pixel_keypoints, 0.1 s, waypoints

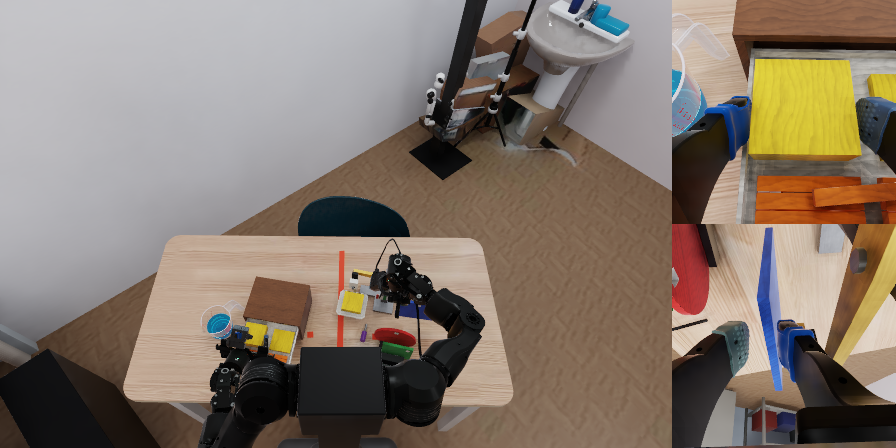R 197 215 1178, 26 55 79, 21 -83 51, 21. L -242 330 1201, 15 -35 92, 98 14 -11, 68. Camera 1279, -1 -57 -82

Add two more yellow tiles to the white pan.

R563579487567618489569593492 L403707500429670501407664499
